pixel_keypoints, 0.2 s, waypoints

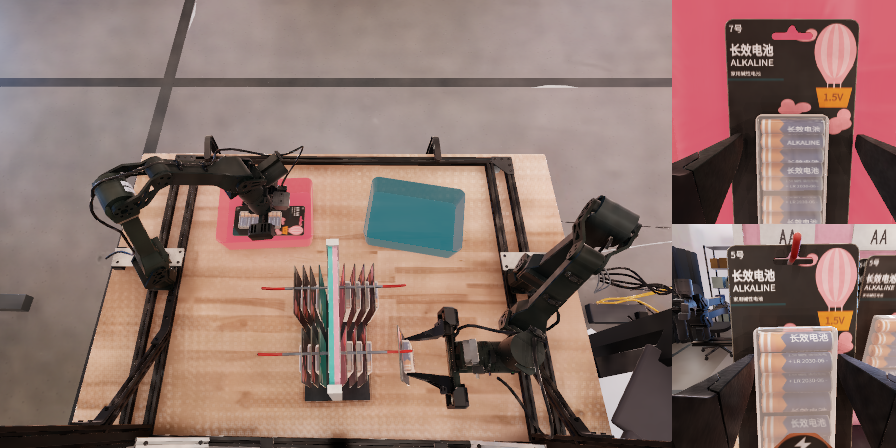R 143 250 763, -100 0 1, 0 -91 42, 56. L -175 -13 1121, 22 42 88, 0 90 -43, 79. Camera 1026, -1 -42 -91

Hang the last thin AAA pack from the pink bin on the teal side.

R630699510568713513567684491 L420462502436508509437479494
